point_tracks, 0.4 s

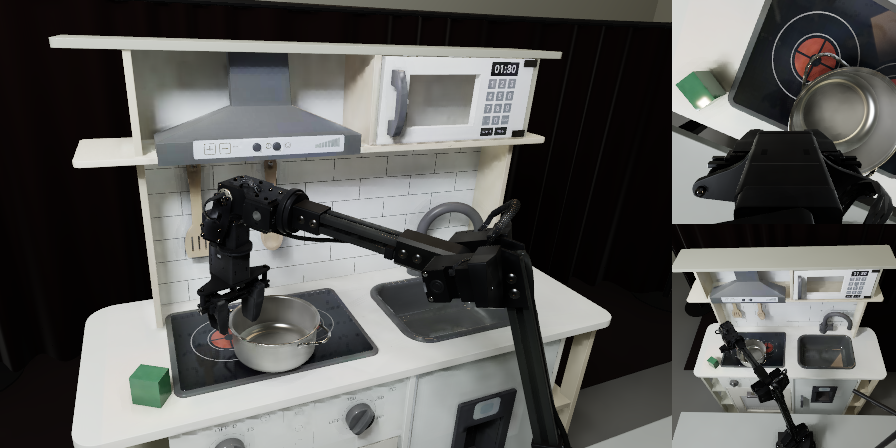R -123 113 591, -8 92 39, 68 -24 69, 35. Camera 419, 4 -93 -37
0: (235.6, 226.5, 0.544)
1: (216.5, 324.8, 0.571)
2: (253.5, 308.2, 0.610)

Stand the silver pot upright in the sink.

0: (236.2, 229.4, 0.549)
1: (218.8, 327.2, 0.577)
2: (255.0, 310.9, 0.614)
